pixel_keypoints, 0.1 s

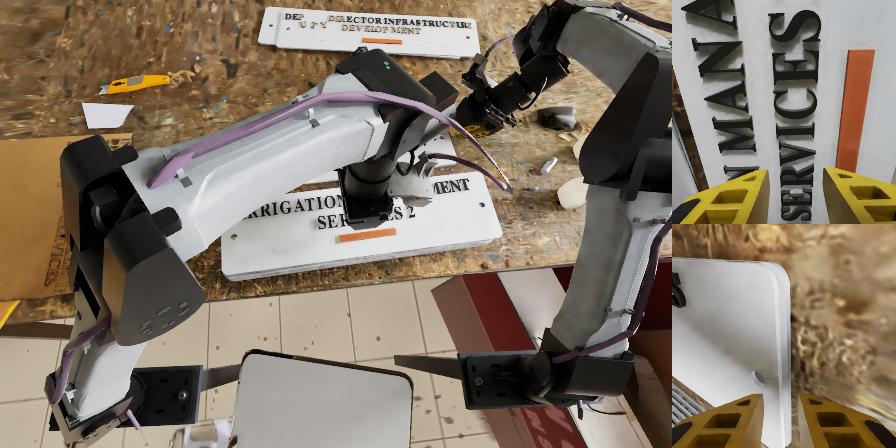R 246 -187 647, -59 39 70, 79 11 60, 17. L 38 -24 514, -3 37 93, 15 92 -36, 28. Camera 554, 2 -36 -93

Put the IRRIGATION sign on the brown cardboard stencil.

R680301500615357497627367503 L534424513528503509522459512
